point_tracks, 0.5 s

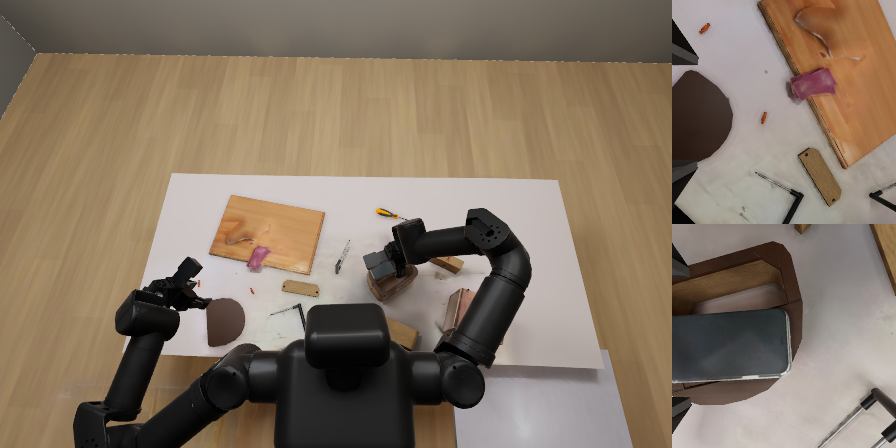R 212 147 1263, 1 40 92, -34 -86 38, 85. L -431 222 1091, 25 14 96, 74 61 -29, 71. Camera 1375, -2 -40 -92
0: (398.7, 253.4, 1.152)
1: (399.2, 276.7, 1.243)
2: (387.8, 251.1, 1.282)
10: (174.7, 295.6, 0.976)
11: (210.1, 303.1, 1.078)
12: (192.3, 284.2, 1.104)

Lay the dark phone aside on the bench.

0: (393.8, 252.8, 1.169)
1: (396.0, 275.8, 1.259)
2: (383.4, 250.9, 1.299)
10: (174.8, 295.6, 0.976)
11: (210.1, 303.0, 1.079)
12: (192.5, 284.2, 1.104)
